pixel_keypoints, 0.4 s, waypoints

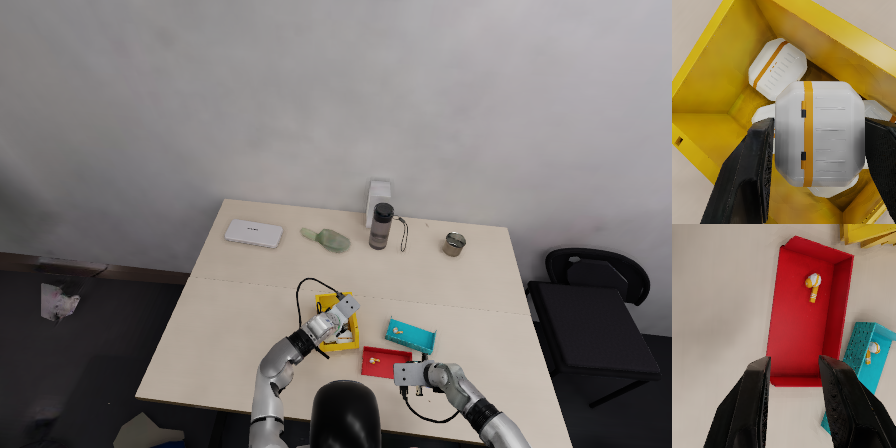R 182 396 936, -44 31 84, 0 -94 35, 27. L 10 291 1069, 23 17 96, 67 69 -28, 45. Camera 1073, 3 -66 -75

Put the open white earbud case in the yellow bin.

R598724500568733502567709499 L494643525507645528495625522
